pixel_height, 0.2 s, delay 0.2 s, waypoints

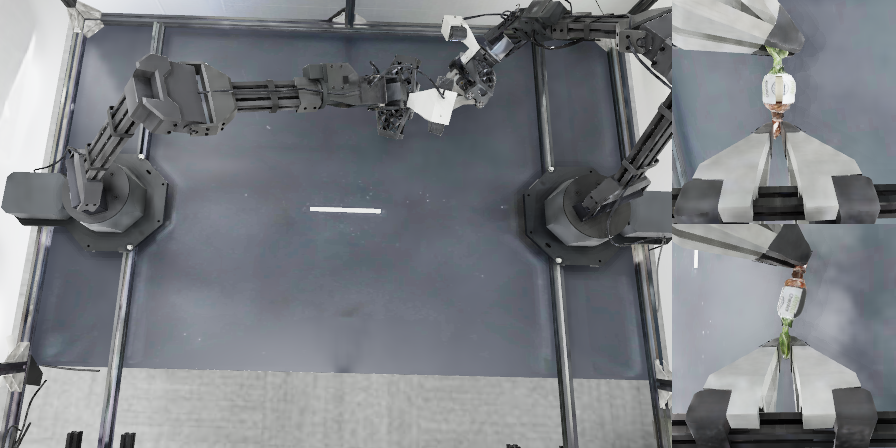R 221 852 434, -59 65 -48, -1 59 81, 4. L 152 841 449, 43 83 36, -20 48 -86, 6. Camera 899, 1 98 22, 100 -1 0

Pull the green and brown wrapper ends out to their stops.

R442109048500502499512 L407098058500497500494
